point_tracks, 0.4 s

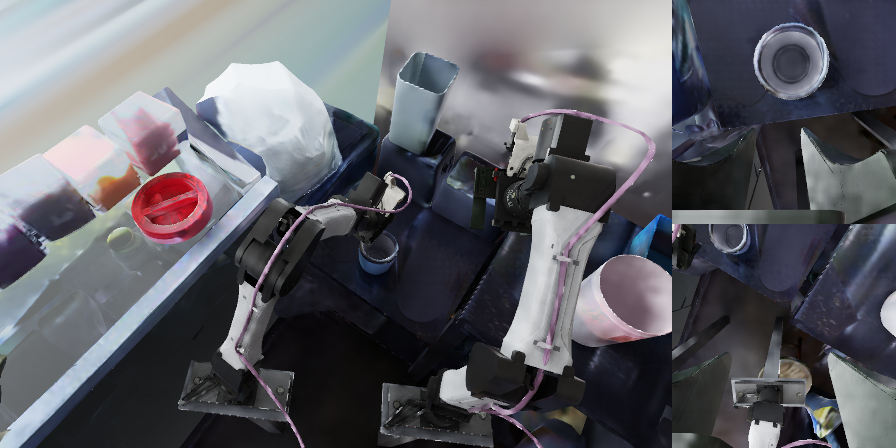R 289 2 721, 3 5 100, 99 10 -3, 87. L 82 22 1072, 35 7 93, 70 64 -31, 40. Camera 1181, 2 -51 -86
0: (528.5, 221.4, 0.601)
1: (468.1, 221.8, 0.723)
2: (528.6, 228.1, 0.720)
10: (352.7, 229.7, 0.960)
11: (375.3, 239.6, 1.063)
12: (358.8, 224.9, 1.082)

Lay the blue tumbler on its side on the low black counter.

10: (373.3, 249.1, 1.052)
11: (396.3, 255.1, 1.149)
12: (382.7, 239.4, 1.168)
